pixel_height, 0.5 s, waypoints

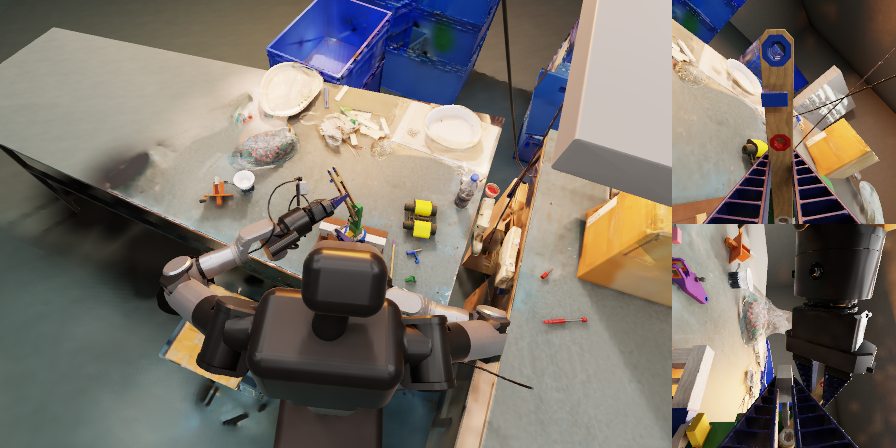R 14 1028 541, -64 0 77, 0 -100 0, 14. L 42 976 652, 78 1 63, 40 -79 -47, 20. Camera 1221, 1 87 49, 100 -1 0

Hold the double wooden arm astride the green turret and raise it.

R340230196500502500486 L345195245500498499480
